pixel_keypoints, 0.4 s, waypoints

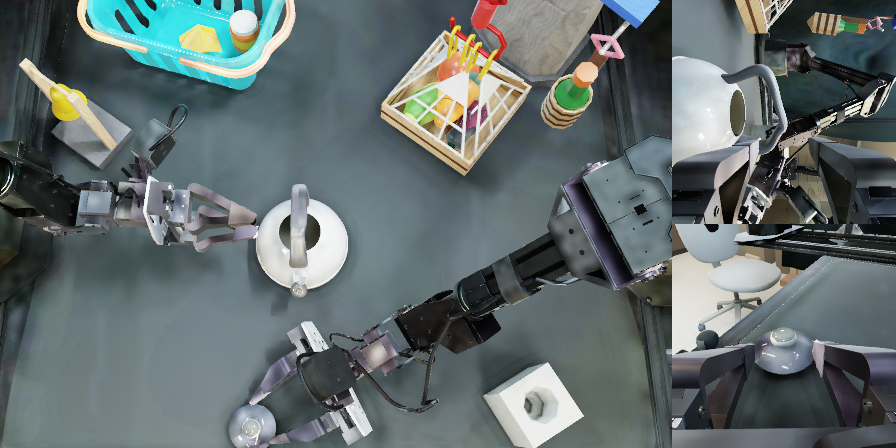R -76 234 787, -84 53 13, -49 -83 27, 45. L -105 0 757, 100 5 6, 7 -27 -96, 40. Camera 848, 0 -29 -96

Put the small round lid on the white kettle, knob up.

R511709477437822465412747466 L310498523406481523412514510
